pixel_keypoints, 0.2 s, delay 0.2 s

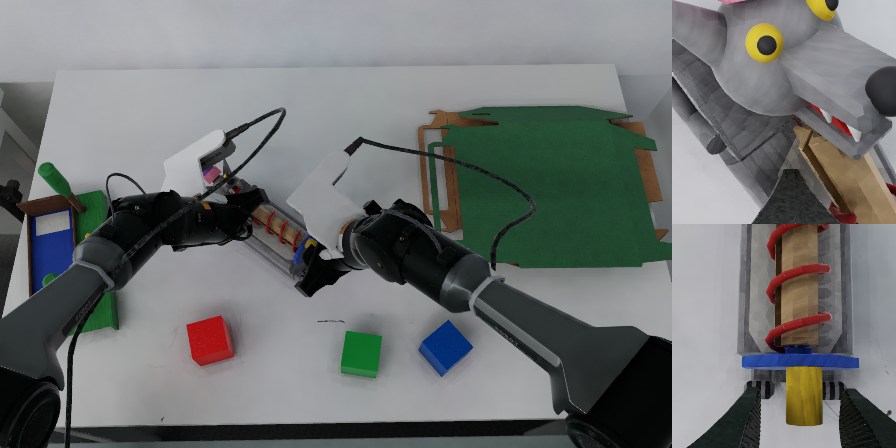R -20 36 798, -38 9 92, 62 -71 32, 36. L -133 -1 852, 30 4 95, 86 -45 -25, 0. Camera 850, -1 -42 -91

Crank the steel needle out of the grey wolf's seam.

R519532508470559508494517506 L363494504413494504401503504
